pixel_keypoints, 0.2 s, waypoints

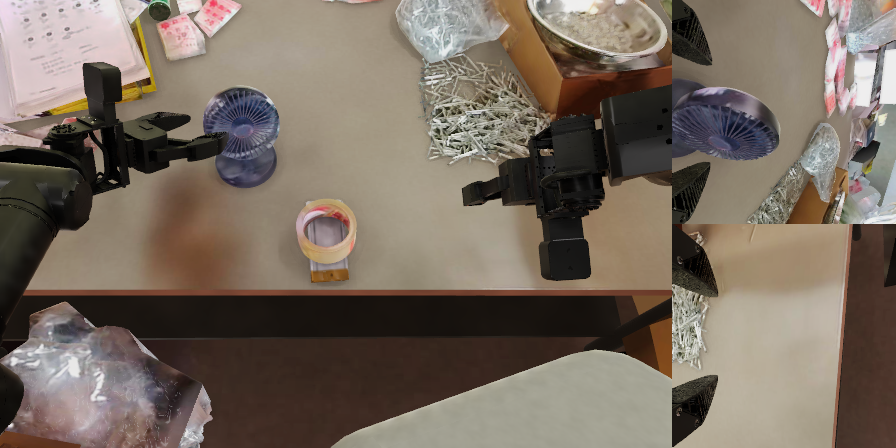R 253 -39 797, -2 12 99, -100 7 -3, 77. L -212 -169 876, 60 -36 71, 80 38 -47, 92. Camera 815, 0 -45 -89

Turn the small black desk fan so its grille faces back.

R692441502691460501632466501 L324377510403366511361339507
